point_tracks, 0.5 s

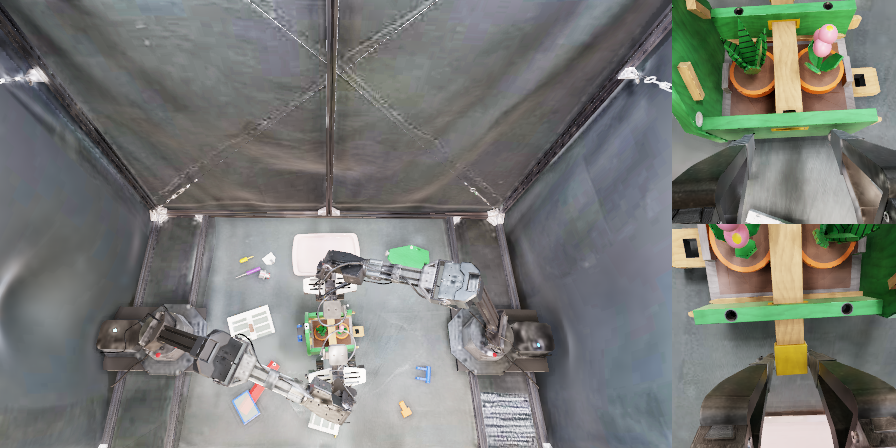R -21 231 1194, -3 63 78, -100 2 -6, 25. L -5 376 1131, -8 -32 94, 100 -7 6, 59. Camera 1243, 3 -44 -90
0: (329.7, 279.7, 1.100)
1: (336.3, 299.8, 1.195)
2: (321.6, 300.3, 1.192)
10: (337.6, 384.3, 1.017)
11: (347.8, 353.6, 1.133)
12: (320.3, 356.0, 1.128)

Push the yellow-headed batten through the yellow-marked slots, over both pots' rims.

0: (330.1, 287.3, 1.091)
1: (332.7, 307.1, 1.185)
2: (326.1, 307.4, 1.184)
10: (337.6, 384.3, 1.017)
11: (347.9, 353.6, 1.133)
12: (320.3, 356.0, 1.128)
